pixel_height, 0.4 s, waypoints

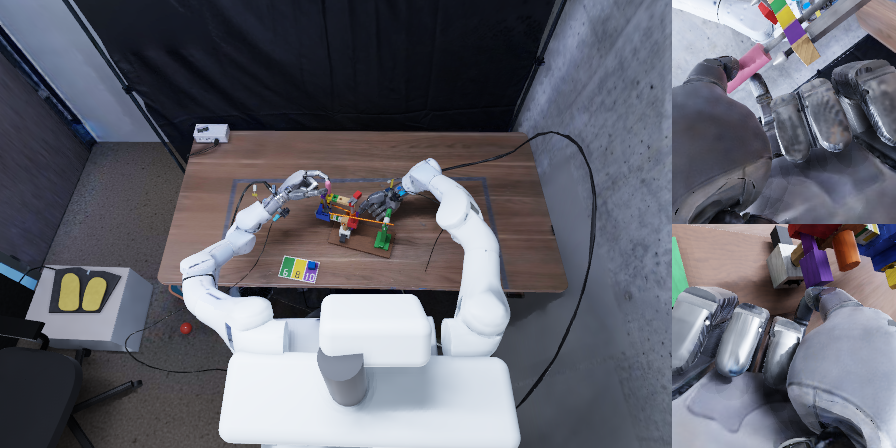R 49 1237 729, -87 18 -46, -16 -98 -8, 0, tips -41 -164 229, -43 -167 233, -25 -147 137, -3 -149 133, 15 -155 126. L -53 1020 695, 94 -1 -35, 35 9 93, 13, tips -67 156 224, -69 179 226, -35 153 129, -16 156 127, 5 164 120. Camera 1321, -2 88 48, 100 2 0

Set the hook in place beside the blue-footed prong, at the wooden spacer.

R357212084500500500500t500500500i500500500 L328189289500500500487t500500500i500500500r500500500
